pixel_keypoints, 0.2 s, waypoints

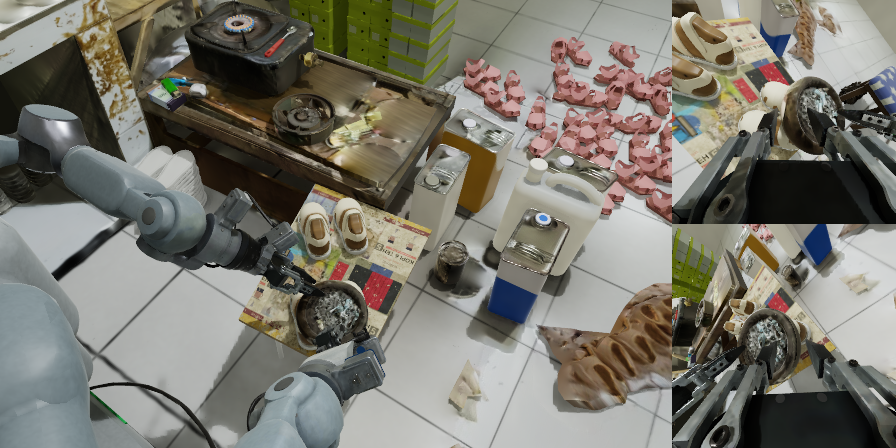R 20 202 893, 20 -9 98, 43 90 -1, 42. L -38 116 944, 71 41 57, 39 45 -81, 42. Camera 927, 0 -63 -78

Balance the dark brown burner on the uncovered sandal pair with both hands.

R497705469504641473520694473 L424539481483590479471561485
